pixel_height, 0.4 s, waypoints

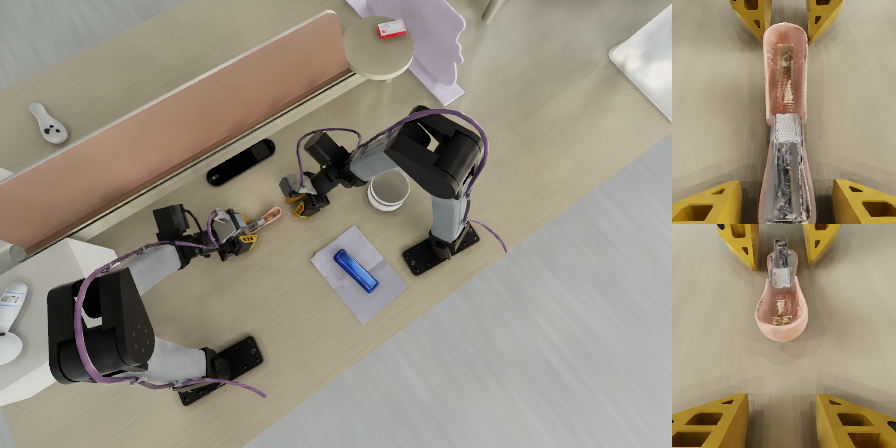R -108 786 252, -74 52 -42, -45 7 89, 30. L -222 787 191, 74 53 41, 49 -1 -87, 41. Camera 800, 1 97 25, 100 -1 0

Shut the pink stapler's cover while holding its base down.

R291203041502497510485 L249229013500501501485
